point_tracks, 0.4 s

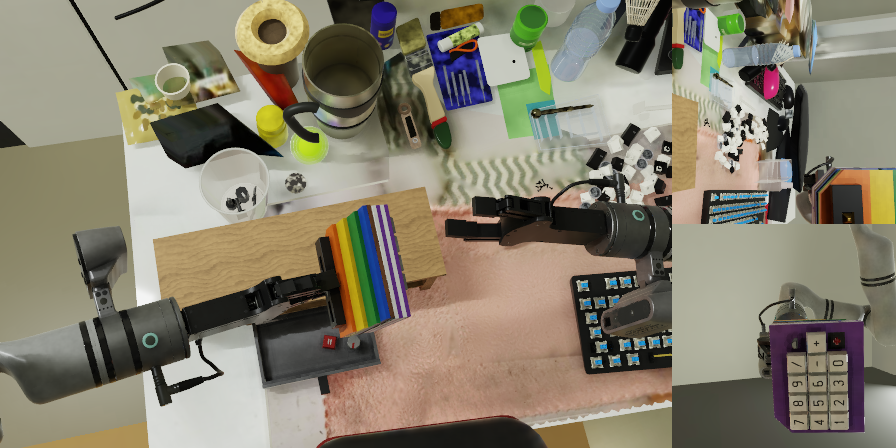R 135 -5 728, -97 -7 -22, 24 -30 -92, 63. L -15 58 705, 91 -25 34, 26 -31 -91, 19. Camera 989, 0 -27 -96
0: (583.3, 227.4, 0.754)
1: (457.1, 230.9, 0.766)
2: (491.8, 204.6, 0.689)
10: (197.4, 322.1, 0.664)
11: (325.1, 280.5, 0.687)
12: (315.3, 290.1, 0.722)

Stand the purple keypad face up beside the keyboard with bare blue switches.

0: (550.0, 258.4, 0.752)
1: (424.1, 258.7, 0.757)
2: (460.9, 235.6, 0.681)
10: (198.3, 320.7, 0.662)
11: (324.3, 281.3, 0.692)
12: (319.5, 286.2, 0.710)
